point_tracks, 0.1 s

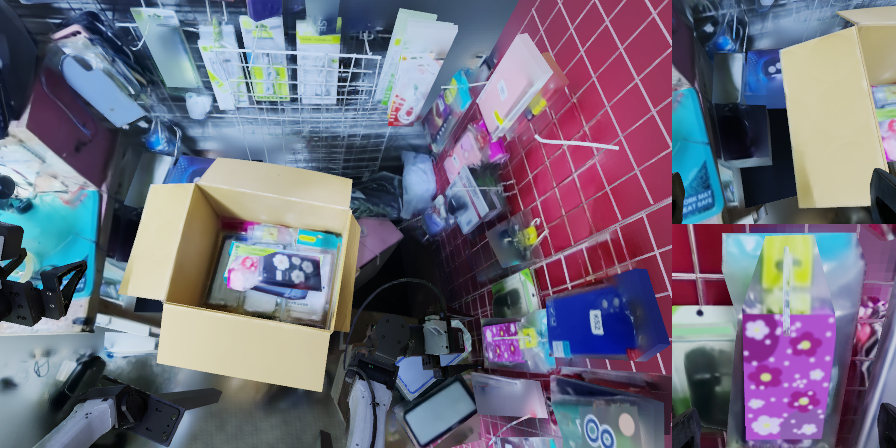R 255 221 706, 100 2 6, 1 91 -41, 86. L -417 55 536, 12 -44 89, 98 20 -3, 91. Camera 963, 4 -38 -92
0: (407.7, 340.5, 0.698)
1: (465.7, 312.4, 0.728)
2: (474.5, 370.3, 0.684)
10: (-37.1, 317.2, 0.429)
11: (83.8, 269.7, 0.534)
12: (10.8, 254.4, 0.538)

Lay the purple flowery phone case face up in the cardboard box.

0: (413.5, 339.2, 0.695)
1: (473.6, 312.1, 0.718)
2: (479.7, 370.9, 0.681)
10: (-37.1, 317.1, 0.429)
11: (83.9, 269.7, 0.534)
12: (10.7, 254.3, 0.538)
